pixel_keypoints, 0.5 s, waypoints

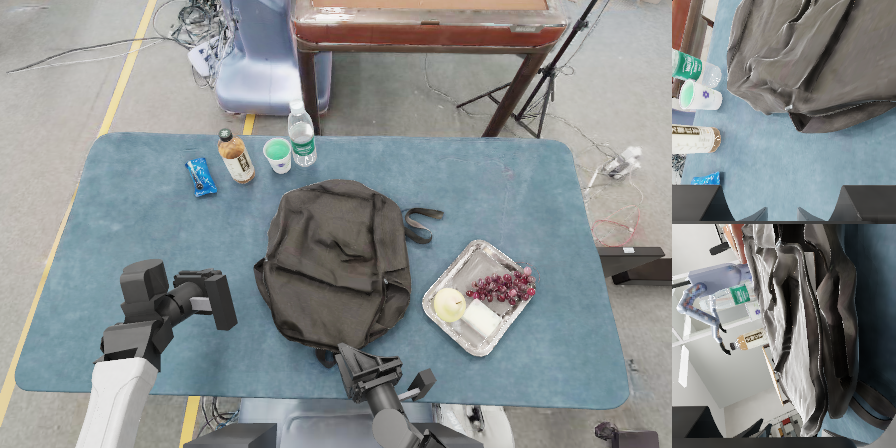R 10 267 734, -35 -69 63, -10 70 71, 48. L -266 111 756, 40 -27 88, 17 96 22, 25. Camera 885, -1 -39 -92

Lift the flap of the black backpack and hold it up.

R530787515509688524506709515 L328618500377591499372566501
